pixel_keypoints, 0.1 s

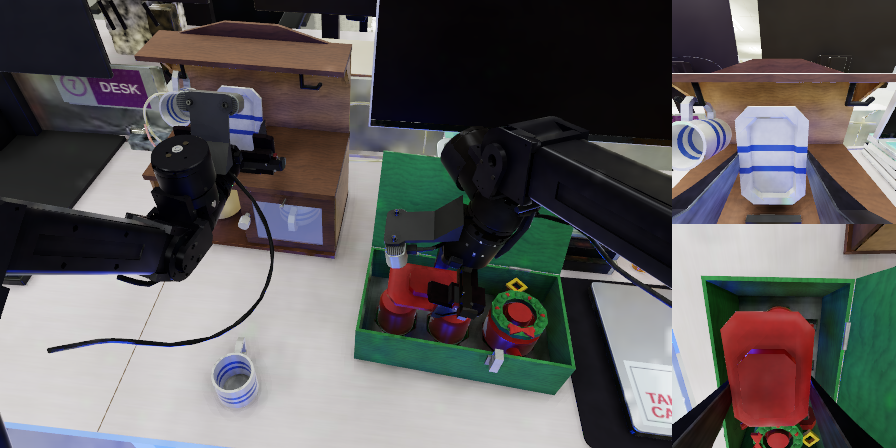R 137 87 612, -24 65 73, 18 -71 69, 70. L -142 -144 679, 16 -73 66, 99 12 -11, 70. Camera 607, 0 -69 -72

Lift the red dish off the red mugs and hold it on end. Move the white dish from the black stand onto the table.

R662507445603633448602558443 L371436470427355472373347471
